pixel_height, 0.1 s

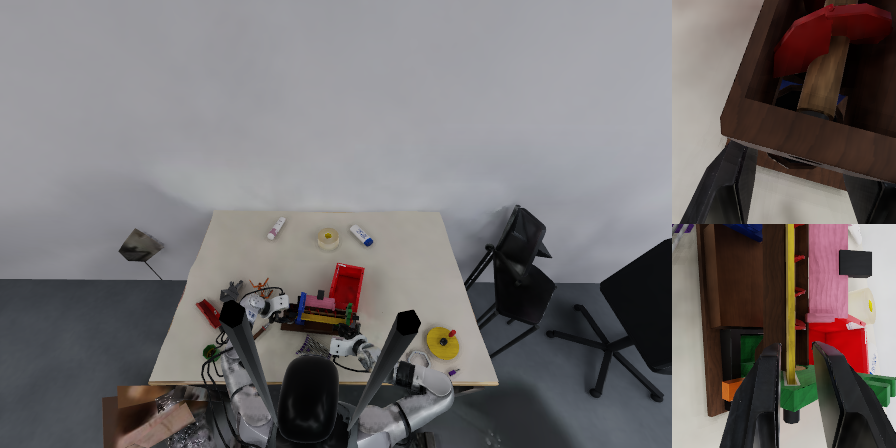R 26 929 339, -50 50 71, 15 -76 64, 15. L -174 1015 421, 62 78 10, 16 1 -99, 43. Camera 1061, 1 76 65, 100 -1 0

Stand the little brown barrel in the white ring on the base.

R341328131500500500501 L288315045500500500511
